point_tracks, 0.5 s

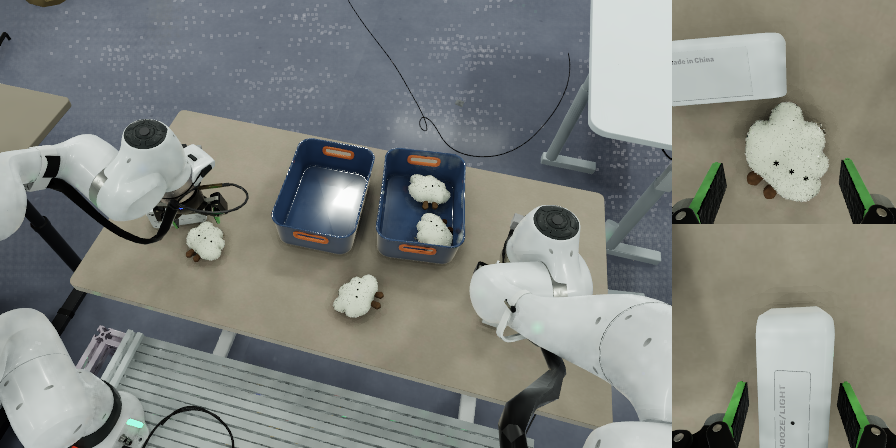R 358 149 1072, 6 42 90, 94 29 -20, 75. L -317 -5 1135, -2 41 91, 99 -11 7, 89. Camera 1016, 0 -56 -83
0: (515.3, 274.2, 0.964)
1: (478.8, 285.5, 1.082)
2: (522.5, 299.4, 1.063)
10: (184.5, 197.9, 1.025)
11: (222.1, 219.4, 1.138)
12: (174.1, 224.6, 1.131)

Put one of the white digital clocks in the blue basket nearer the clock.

0: (515.2, 273.9, 0.963)
1: (487.8, 288.1, 1.077)
2: (513.0, 296.1, 1.066)
10: (184.4, 197.9, 1.025)
11: (222.0, 219.4, 1.138)
12: (174.0, 224.6, 1.131)
